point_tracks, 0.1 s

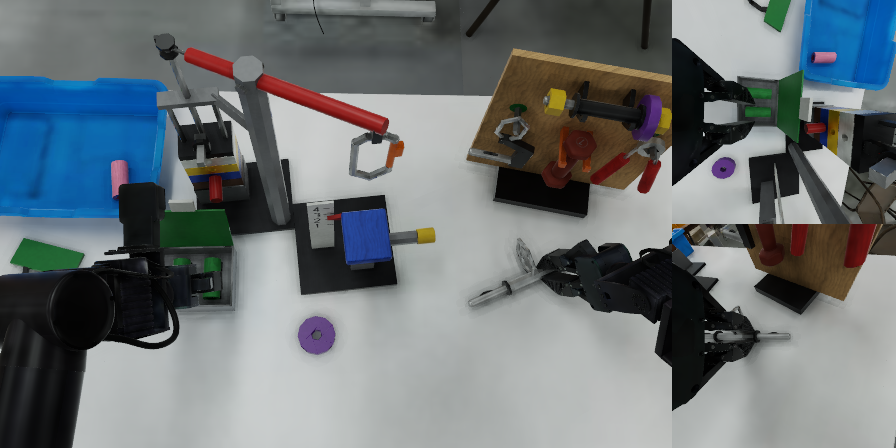R 334 73 1027, -28 1 96, 36 93 10, 15. L -199 84 961, 13 3 99, 99 -8 -13, 34. Camera 1012, 0 -33 -94
0: (601.1, 276.1, 0.911)
1: (546.1, 260.3, 1.025)
2: (553.6, 281.0, 1.028)
10: (167.9, 286.2, 0.842)
11: (217.3, 280.0, 0.958)
12: (182.0, 282.4, 0.965)

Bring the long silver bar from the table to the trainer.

0: (601.2, 276.1, 0.911)
1: (547.5, 264.2, 1.025)
2: (552.2, 277.2, 1.028)
10: (166.5, 287.0, 0.842)
11: (216.0, 280.8, 0.958)
12: (180.0, 283.2, 0.964)
